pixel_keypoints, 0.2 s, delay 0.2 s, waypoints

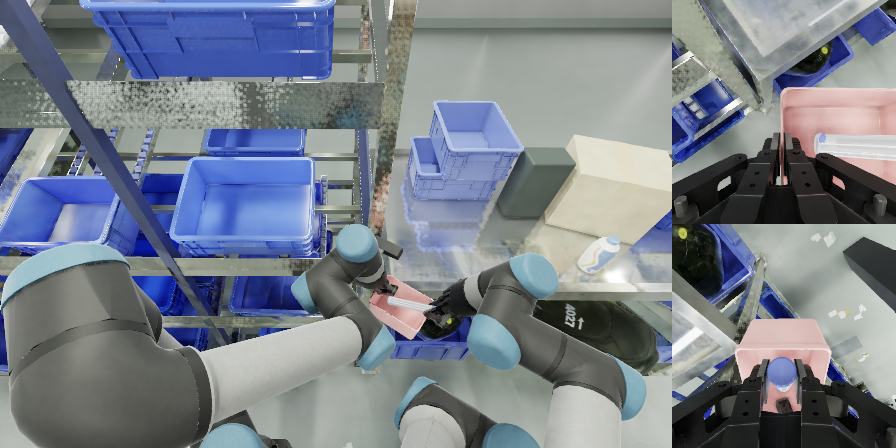R 231 203 793, -34 42 84, -60 59 -54, 21. L 112 171 885, 25 48 84, 80 38 -46, 3. Camera 946, 0 -66 -75

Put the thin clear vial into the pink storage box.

R624610516594623507590632521 L534572500545598502539594498
